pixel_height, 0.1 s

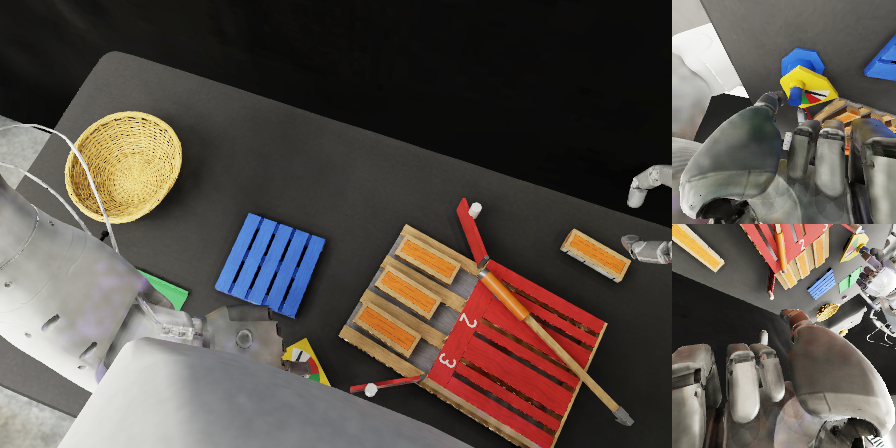R 330 569 221, -33 94 12, -33 1 -94, 36, tips -46 -74 196, -44 -119 195, -21 -78 98, -2 -81 93, 17 -87 81. L -79 762 70, 16 97 -17, 87 -5 49, 31, tips -46 79 195, -43 117 194, -19 78 100, 0 81 94, 19 84 83. Camera 842, 0 93 36, 100 0 0

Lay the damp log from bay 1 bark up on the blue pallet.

R636223273500500500502t500500500i500500500 L275380103500500500502i500499500
